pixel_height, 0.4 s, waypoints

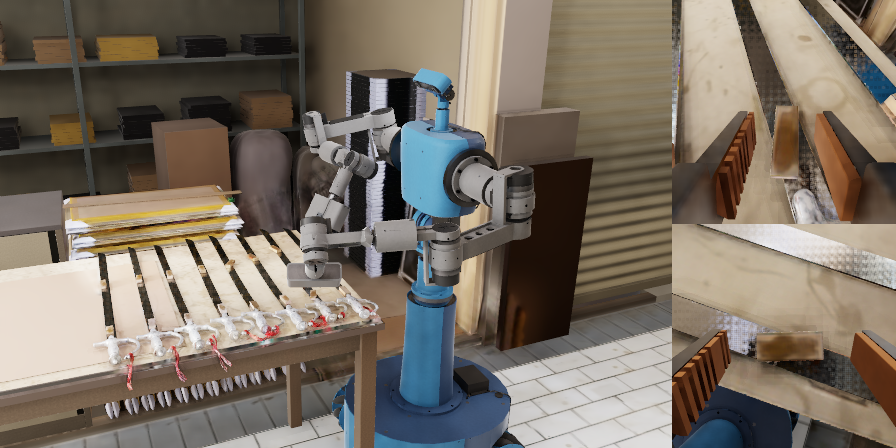R -72 754 1883, -41 85 -33, -64 -2 77, 55. L -62 753 1587, -5 60 80, 100 2 5, 27. Camera 806, 0 34 94, 100 0 0

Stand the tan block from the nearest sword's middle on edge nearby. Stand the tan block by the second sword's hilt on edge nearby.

R312246045499499502498 L313285048500500499500
